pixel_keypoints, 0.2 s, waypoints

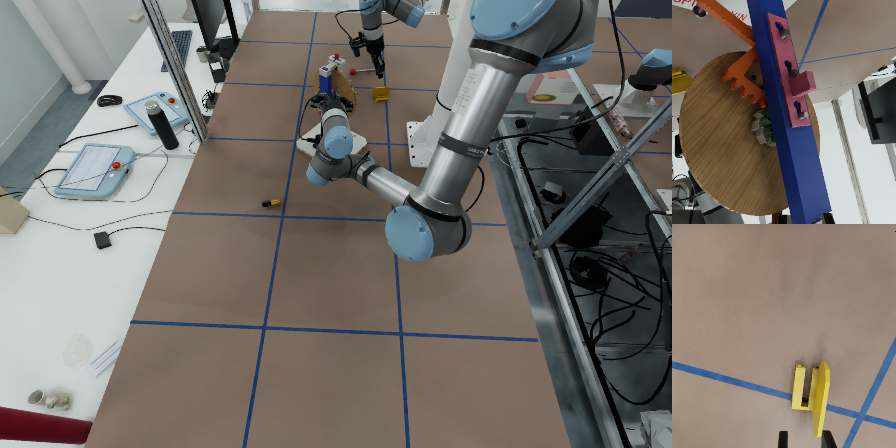R 189 -659 1502, 23 50 83, -24 -80 55, 27. L -21 -427 1129, -10 -70 70, -98 -6 -20, 27. Camera 1006, 0 -57 -82

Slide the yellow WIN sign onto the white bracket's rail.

R544250544549289543547282538 L497333500489305501500308499
